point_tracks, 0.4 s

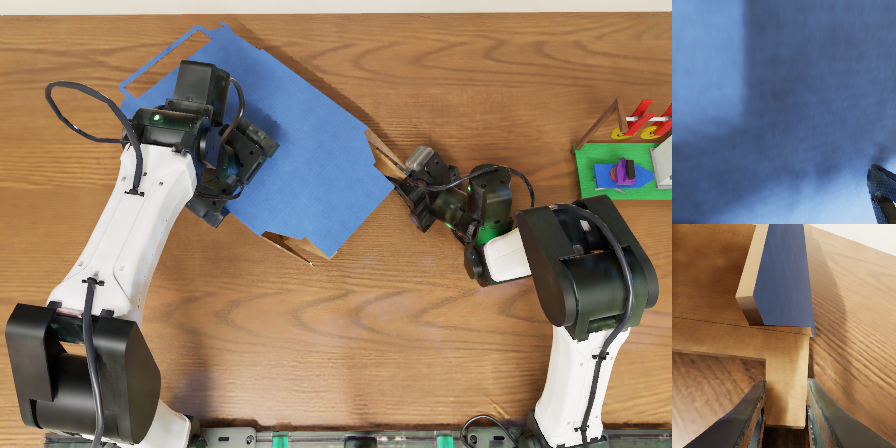R 104 -80 940, -70 -48 54, 64 -74 18, 24. L -131 -63 812, 19 9 98, 61 -79 -4, 93. Camera 883, 0 -32 -95
0: (456.5, 209.2, 0.875)
1: (389.8, 185.7, 0.936)
2: (406.4, 166.4, 0.944)
10: (211.8, 163.5, 0.695)
11: (269.1, 148.8, 0.810)
12: (221.8, 211.1, 0.814)

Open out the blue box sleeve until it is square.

0: (453.7, 210.8, 0.874)
1: (389.5, 184.0, 0.934)
2: (396.8, 175.4, 0.939)
10: (220.7, 161.0, 0.721)
11: (270.9, 153.9, 0.841)
12: (223.8, 213.6, 0.835)
